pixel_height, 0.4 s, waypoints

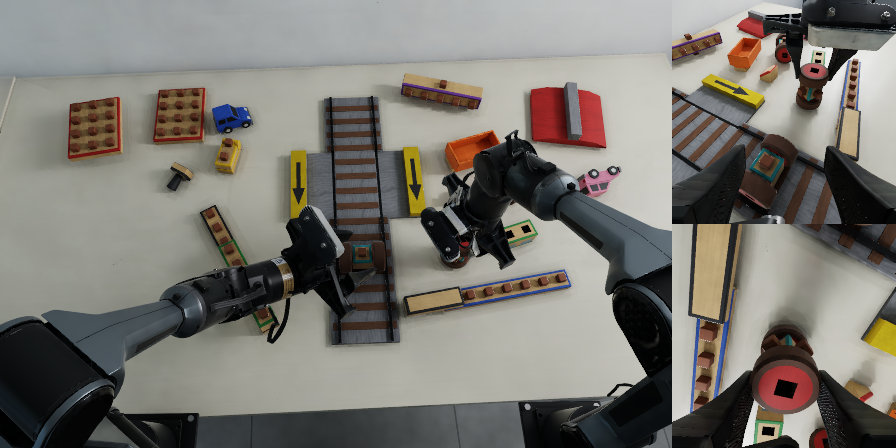R 210 751 335, 0 100 0, -44 0 90, 51. L 26 706 287, 75 50 44, 50 0 -86, 66. Camera 827, 0 90 43, 100 0 0

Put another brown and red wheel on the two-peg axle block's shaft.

R466238075499500500525 L355255121500499500509
